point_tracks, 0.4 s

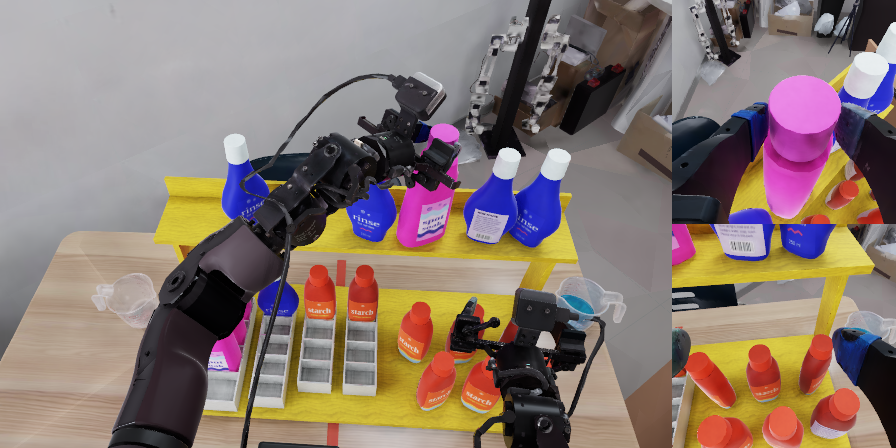R 245 117 724, 15 -51 84, 99 12 -11, 90. L 147 -113 700, 71 -25 66, 66 57 -49, 40. Camera 940, 0 -65 -76
0: (522.0, 370.9, 0.623)
1: (469.3, 301.6, 0.730)
2: (549.1, 312.1, 0.718)
10: (386.6, 155.5, 0.621)
11: (460.3, 152.4, 0.685)
12: (426.7, 130.8, 0.715)

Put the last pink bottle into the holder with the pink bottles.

0: (521.9, 370.9, 0.623)
1: (469.3, 301.5, 0.730)
2: (549.0, 312.0, 0.718)
10: (386.6, 155.5, 0.621)
11: (448.7, 145.0, 0.695)
12: (437.6, 137.8, 0.705)
